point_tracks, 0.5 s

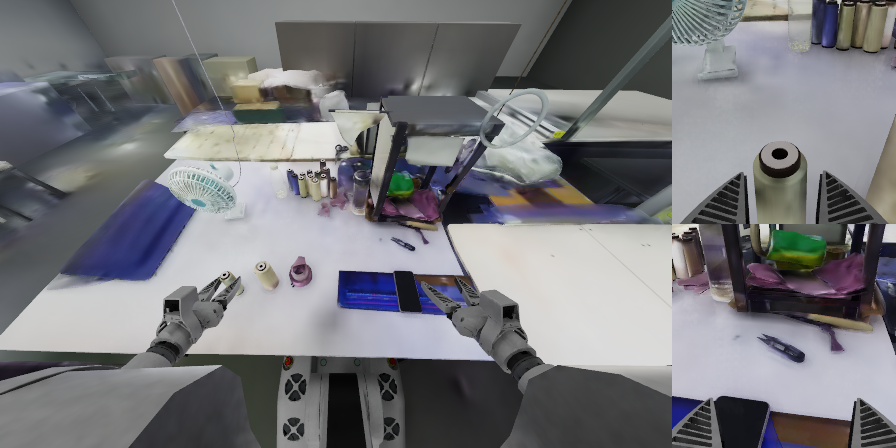R 324 184 581, -11 -32 94, 99 -9 8, 99. L -351 187 617, 1 -32 95, 100 1 0, 52. Base. Head 0 48. Camera 674, 0 -66 -75
0: (471.4, 313.2, 0.468)
1: (422.5, 285.7, 0.576)
2: (459.1, 281.3, 0.586)
10: (204.4, 308.0, 0.503)
11: (239.9, 281.0, 0.617)
12: (218.0, 280.7, 0.617)
base: (0.000, 0.000, 0.000)
head: (0.000, 0.845)

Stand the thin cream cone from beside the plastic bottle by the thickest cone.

0: (471.4, 313.1, 0.468)
1: (422.2, 285.6, 0.576)
2: (459.3, 281.2, 0.586)
10: (198.1, 304.3, 0.481)
11: (236.5, 276.8, 0.595)
12: (212.4, 276.5, 0.595)
head: (0.000, 0.842)
